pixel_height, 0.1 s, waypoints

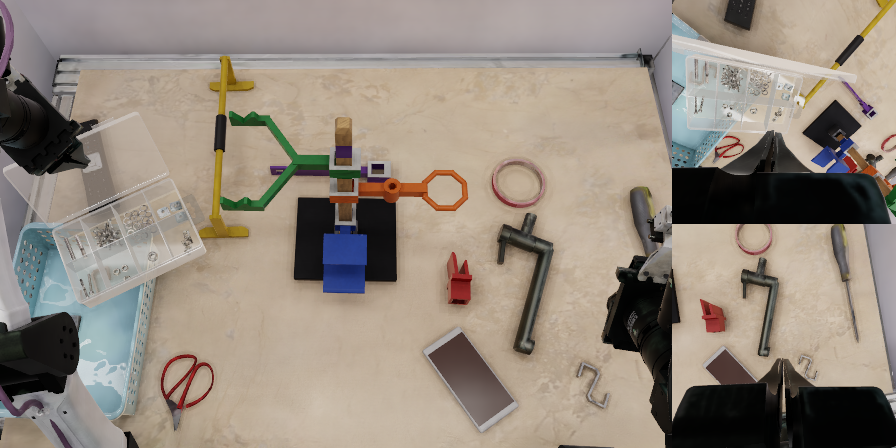R 326 725 213, 11 67 73, 99 0 -15, 0. L -346 690 400, -5 91 40, 73 -24 64, 0. Camera 983, -2 92 40, 100 2 0

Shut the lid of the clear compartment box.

R618300257500499500500 L048123311513539530500
